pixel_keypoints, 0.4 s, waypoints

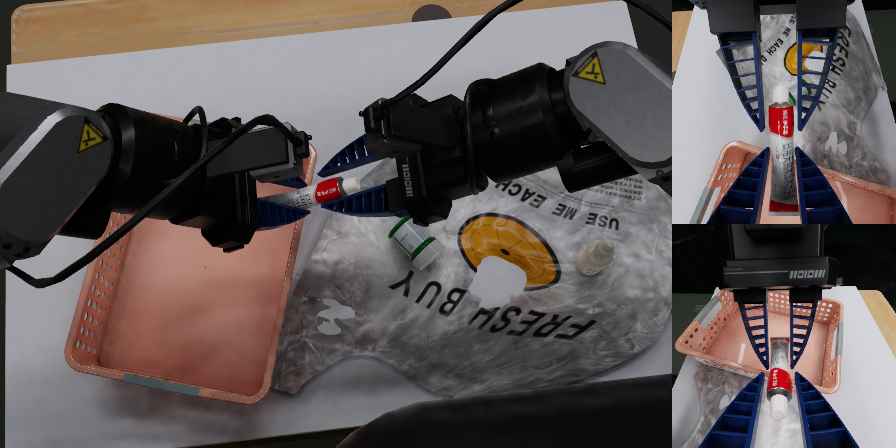R -1 -35 804, -83 25 50, -11 -95 29, 30. L -43 -25 820, 67 14 73, 11 95 -29, 25. Camera 920, 0 -29 -96

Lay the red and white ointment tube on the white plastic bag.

R608395501502474503498422499 L365431499459491500456435499
